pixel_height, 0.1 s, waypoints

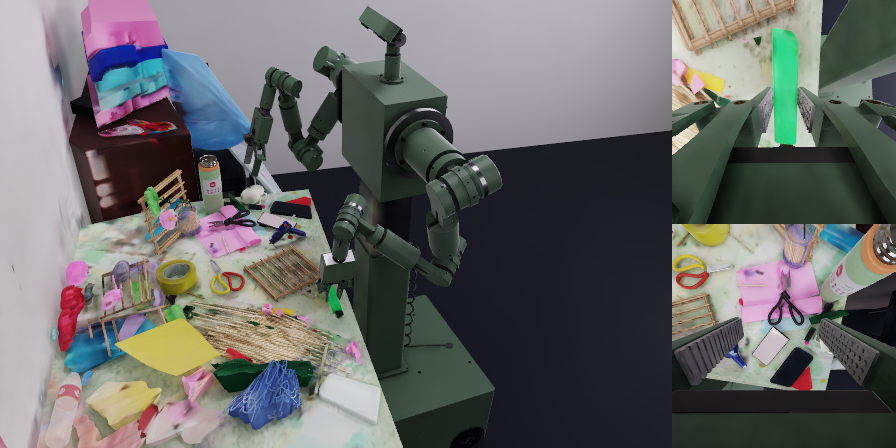R -298 1062 1883, -28 95 -12, -36 1 93, 85. L -10 1222 1406, -9 93 35, 97 0 26, 30. Base. Head 0 52. Camera 1288, 0 56 83, 100 0 0

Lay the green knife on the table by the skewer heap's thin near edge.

R250170226 L332298056500500500470 B500500500 E500499
